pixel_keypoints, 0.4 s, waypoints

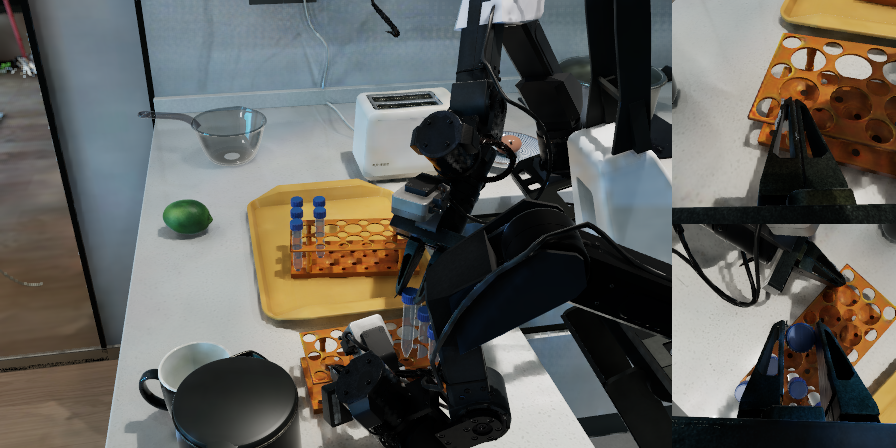R 93 80 813, -41 91 -7, -79 -31 52, 20. L 1 185 842, -46 -17 87, 88 -21 43, 0. Camera 658, 0 -86 -51

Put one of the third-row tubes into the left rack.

R613485513587625517566612509 L556789506513729506499737507
